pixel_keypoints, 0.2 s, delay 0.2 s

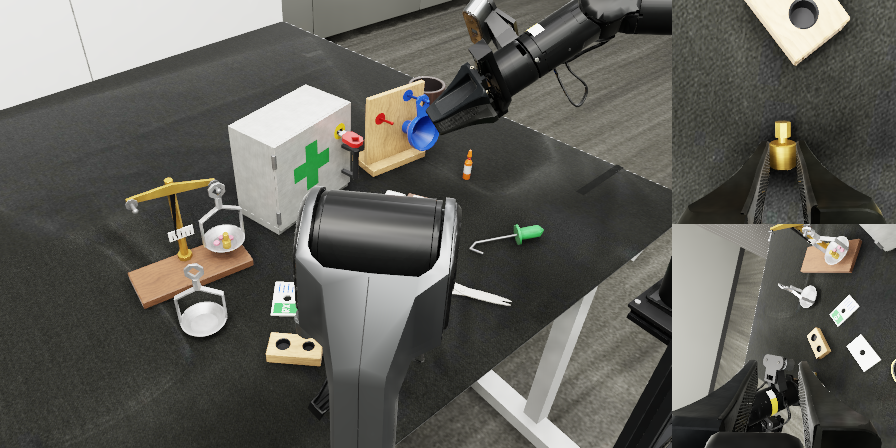R 131 -136 754, -82 53 19, 37 25 90, 30. L 17 219 789, -19 61 76, 69 -47 55, 18. Camera 685, -1 -77 -64

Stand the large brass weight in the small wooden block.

R688254500599326503608349497 L535685498519739494507757503
